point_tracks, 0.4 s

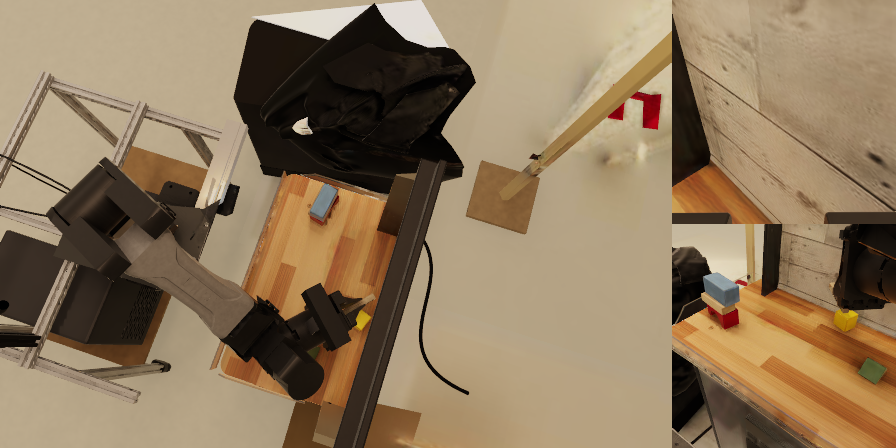R 36 137 886, 82 -37 44, 48 85 -19, 7. Camera 962, 0 -23 -97
0: (296.9, 337.3, 0.834)
1: (353.4, 297.7, 0.888)
2: (361.3, 312.0, 0.883)

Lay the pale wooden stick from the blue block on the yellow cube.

0: (298.3, 345.7, 0.847)
1: (355.7, 309.6, 0.901)
2: (361.1, 320.1, 0.898)
